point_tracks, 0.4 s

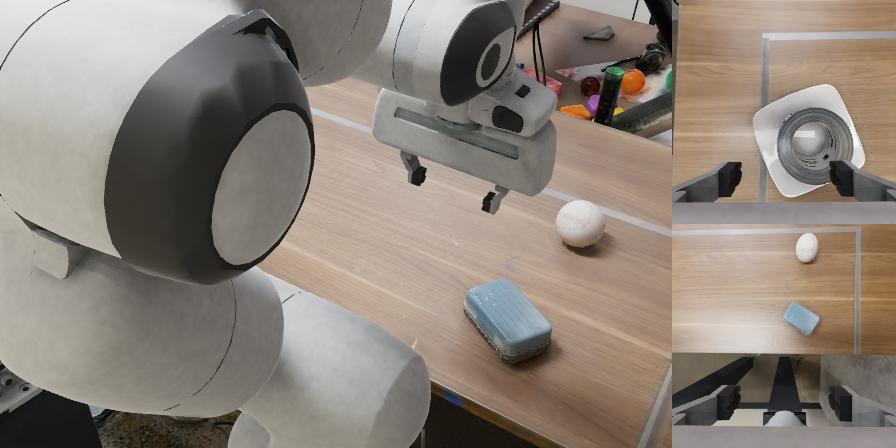R 131 -40 869, -1 78 63, 84 35 -42, 78. L -354 -285 1385, 3 75 66, 84 34 -43, 77. Camera 829, 0 -76 -64
0: (466.2, 93.4, 0.793)
1: (415.0, 173.8, 0.889)
2: (493.9, 203.1, 0.848)
10: (123.1, 0.5, 1.306)
11: (157.5, 70.8, 1.364)
12: (117.8, 57.1, 1.406)

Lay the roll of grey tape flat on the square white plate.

10: (123.1, 1.8, 1.303)
11: (155.4, 73.4, 1.360)
12: (114.9, 58.8, 1.401)
